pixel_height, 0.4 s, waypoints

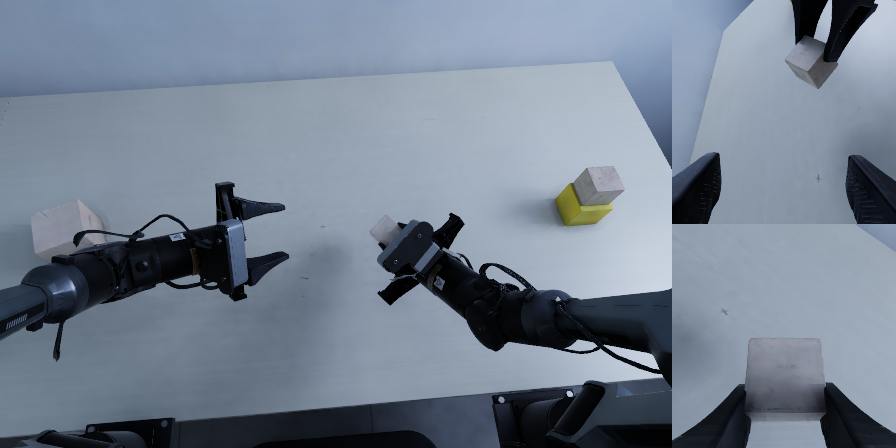R 95 606 288, -45 53 72, 69 -31 66, 39. L -86 538 265, 81 40 43, 4 69 -72, 69. Camera 694, 0 89 46, 100 0 0

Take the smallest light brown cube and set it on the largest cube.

R366230120526450483488 L276233156500500500499
